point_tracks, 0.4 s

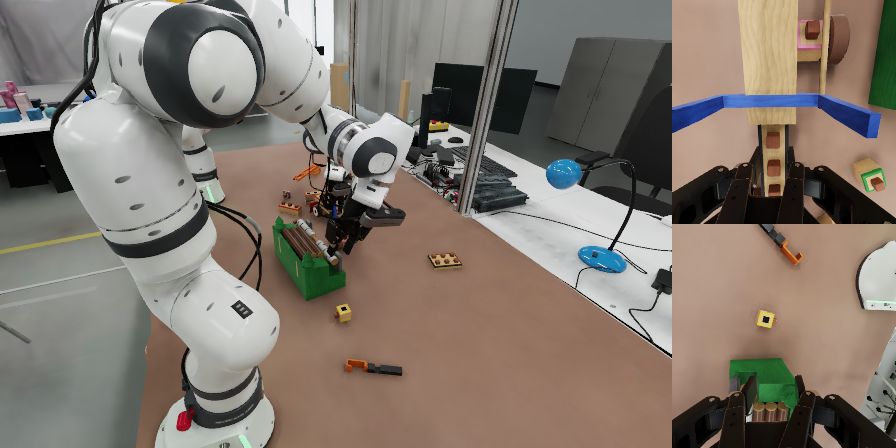R 9 67 861, -37 81 46, -75 3 -66, 50. L -1 -42 1290, -6 84 55, -86 23 -45, 32. Camera 716, 0 -85 -53
0: (357.7, 211.4, 0.806)
1: (349.2, 248.7, 0.884)
2: (328.9, 251.0, 0.838)
10: (337.7, 185.1, 1.225)
11: (329.9, 214.5, 1.279)
12: (341.5, 211.6, 1.302)

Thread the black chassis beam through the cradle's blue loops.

0: (357.8, 211.4, 0.806)
1: (349.2, 248.7, 0.884)
2: (329.0, 251.0, 0.839)
10: (334.5, 182.1, 1.228)
11: (330.3, 210.6, 1.289)
12: (334.8, 209.4, 1.298)
